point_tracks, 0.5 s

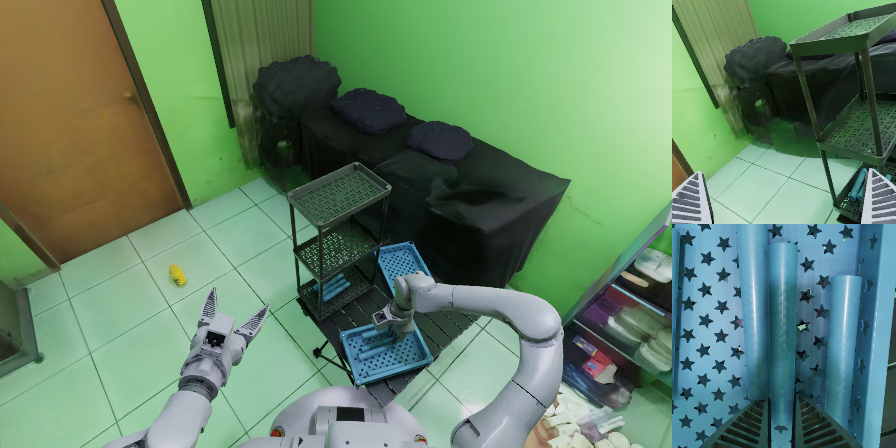R 203 408 1213, -3 69 72, -34 -68 65, 17. L -224 178 798, 5 -44 90, 94 32 10, 119. Camera 1187, 2 -70 -72
0: (398.3, 322.3, 1.126)
1: (395.3, 343.3, 1.201)
2: (390.7, 334.0, 1.225)
10: (222.1, 338.1, 0.690)
11: (268.7, 308.9, 0.805)
12: (211.1, 291.4, 0.790)

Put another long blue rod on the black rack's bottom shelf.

0: (398.1, 320.7, 1.118)
1: (394.7, 341.0, 1.196)
2: (391.2, 333.8, 1.214)
